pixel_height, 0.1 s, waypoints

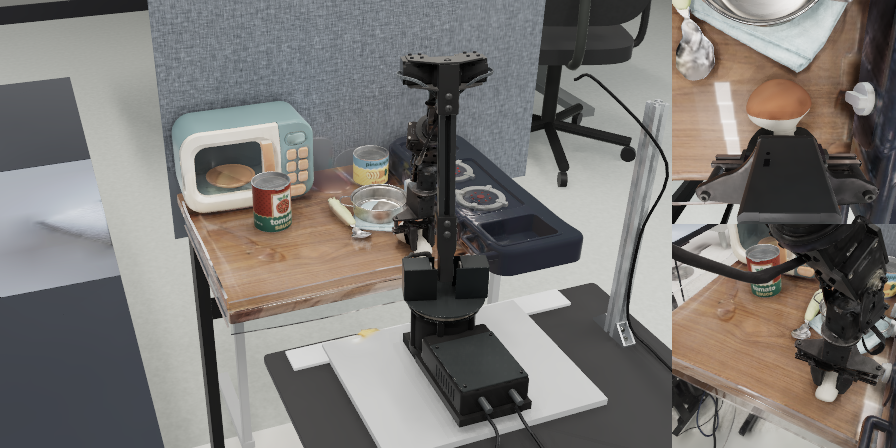R 131 708 1183, -1 100 7, 94 -1 34, 18. Camera 729, 0 50 87, 100 1 0

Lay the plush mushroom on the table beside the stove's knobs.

R420244018498501500482
